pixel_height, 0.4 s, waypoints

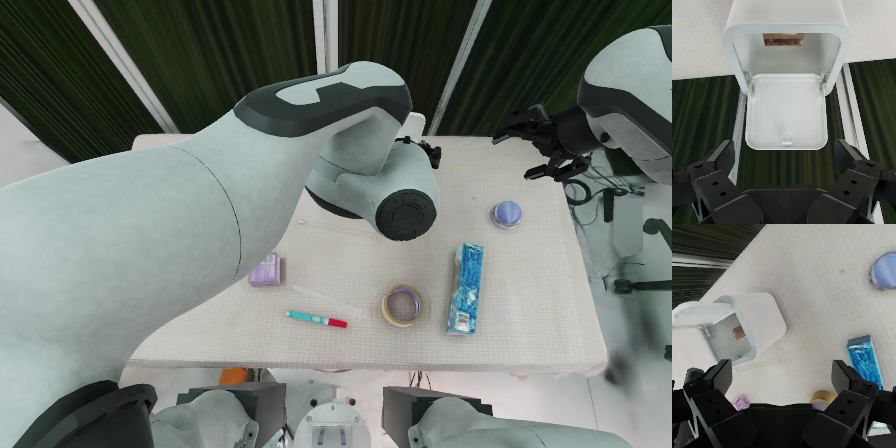R 323 554 363, -39 90 19, 73 43 -53, 85. L 123 583 413, 13 64 76, -99 1 16, 85. Camera 865, 0 92 38, 100 0 0

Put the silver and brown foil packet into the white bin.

R513157312500500500500 L398143288499500501501
